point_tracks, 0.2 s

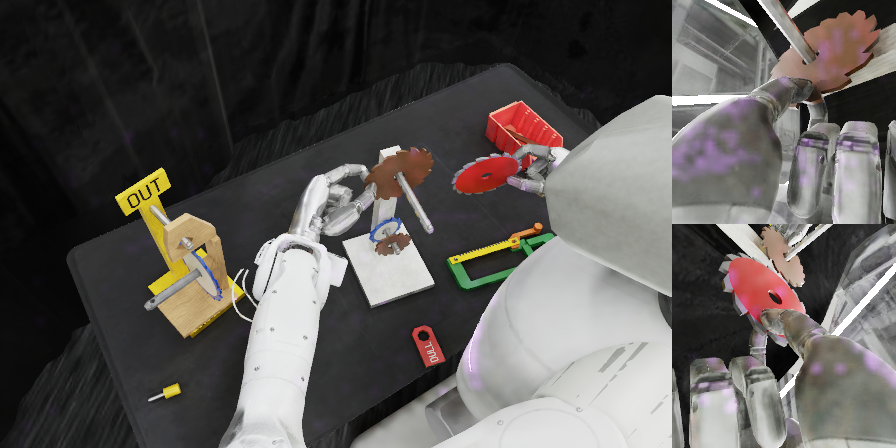R 309 -89 940, -99 12 -3, 12 86 -50, 2, tips -37 -90 191, -38 -96 191, -24 -78 98, -3 -82 92, 18 -87 80. L 59 -71 864, 90 -35 26, -44 -69 58, 2, tips -39 87 190, -40 95 189, -25 75 101, -5 78 96, 15 81 86. Camera 960, 1 -56 -83
0: (575.1, 166.0, 0.943)
1: (507.5, 169.1, 0.946)
2: (510.9, 179.0, 0.935)
3: (-0.037, -0.090, 0.191)
4: (-0.038, -0.096, 0.191)
5: (-0.024, -0.078, 0.098)
6: (-0.003, -0.082, 0.092)
7: (0.018, -0.087, 0.080)
10: (305.0, 206.0, 0.833)
11: (368.7, 176.7, 0.870)
12: (375.2, 185.4, 0.857)
13: (-0.039, 0.087, 0.190)
14: (-0.040, 0.095, 0.189)
15: (-0.025, 0.075, 0.101)
16: (-0.005, 0.078, 0.096)
17: (0.015, 0.081, 0.086)

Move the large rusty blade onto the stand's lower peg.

0: (575.0, 166.0, 0.943)
1: (507.5, 169.6, 0.945)
2: (510.7, 178.7, 0.935)
3: (-0.038, -0.089, 0.192)
10: (308.1, 214.1, 0.823)
11: (372.6, 184.3, 0.860)
12: (378.5, 192.3, 0.848)
13: (-0.039, 0.086, 0.190)
